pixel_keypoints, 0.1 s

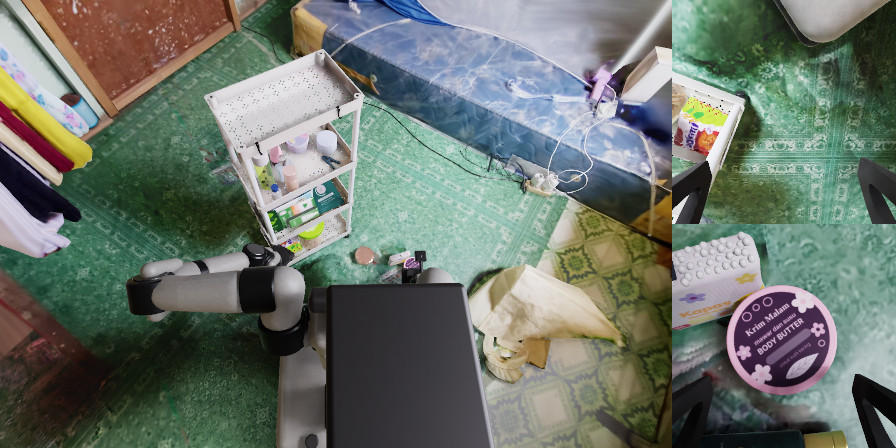R 330 200 1508, 0 -13 99, 100 -3 0, 88. L -198 158 1196, -3 45 89, -55 74 -39, 89. Camera 1494, 0 -46 -89

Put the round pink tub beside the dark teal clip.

R585582506565569506592568506 L436552500
